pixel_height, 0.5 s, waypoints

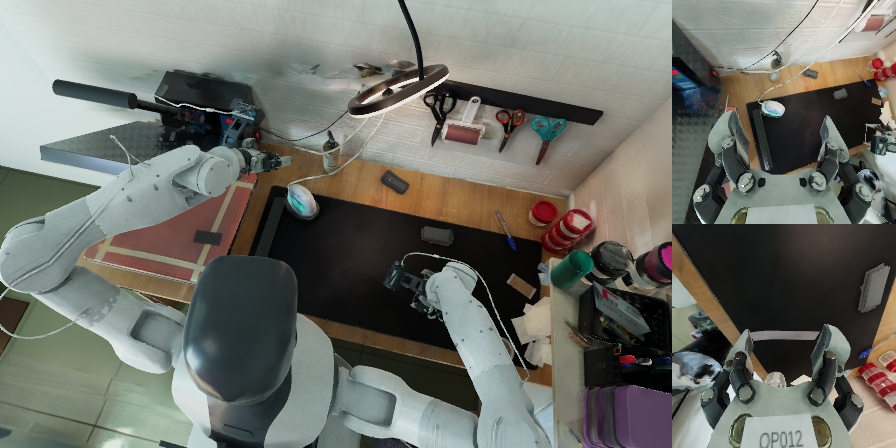R 236 1115 315, -8 97 25, 50 -18 85, 85. L -153 849 586, 46 64 61, 87 -21 -44, 102. Camera 1234, 0 91 42, 100 0 0

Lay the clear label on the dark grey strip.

R380261167539476538493 L299180351514509477479
